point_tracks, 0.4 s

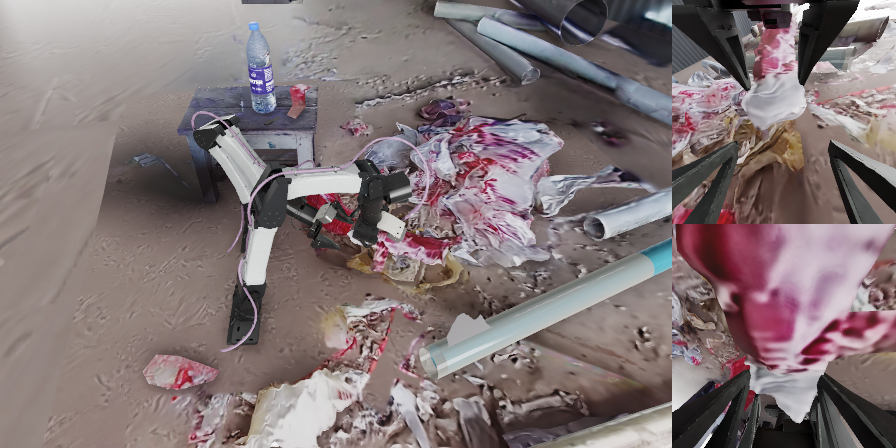R 98 30 1305, 5 55 83, -36 79 -49, 65. L 20 29 1350, 88 48 0, -42 78 -46, 89. Camera 1075, -1 -74 -67
0: (371.3, 210.1, 1.204)
1: (375.7, 222.6, 1.326)
2: (365.8, 246.8, 1.283)
10: (306.7, 214.1, 1.349)
11: (334.8, 248.8, 1.324)
12: (350.4, 219.4, 1.375)

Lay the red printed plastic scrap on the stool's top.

0: (371.3, 210.1, 1.204)
1: (375.1, 224.1, 1.323)
2: (366.5, 245.2, 1.286)
10: (306.9, 213.0, 1.345)
11: (336.9, 246.1, 1.318)
12: (351.0, 216.1, 1.371)
